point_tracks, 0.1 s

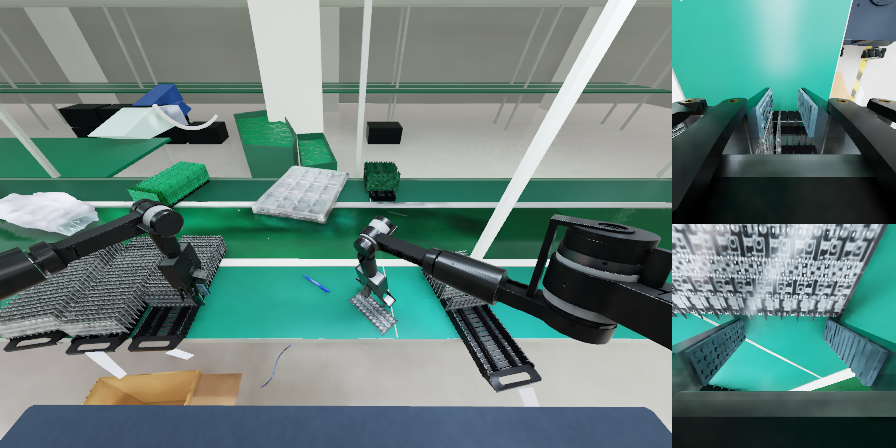R 151 268 848, 23 60 77, -67 -48 57, 83. L -436 238 746, 0 77 64, 2 64 -77, 30. Base. Camera 750, 0 -77 -63
0: (373.4, 283.4, 0.756)
1: (387.9, 305.7, 0.819)
2: (366.4, 287.4, 0.878)
10: (187.4, 273.7, 0.670)
11: (199.2, 303.8, 0.727)
12: (205.8, 290.4, 0.765)
base: (0.000, 0.000, 0.000)

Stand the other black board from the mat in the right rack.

0: (371.6, 284.8, 0.752)
1: (386.5, 306.7, 0.816)
2: (364.3, 288.6, 0.874)
10: (187.3, 273.7, 0.670)
11: (199.0, 304.2, 0.726)
12: (205.9, 290.0, 0.766)
base: (0.000, 0.000, -0.001)
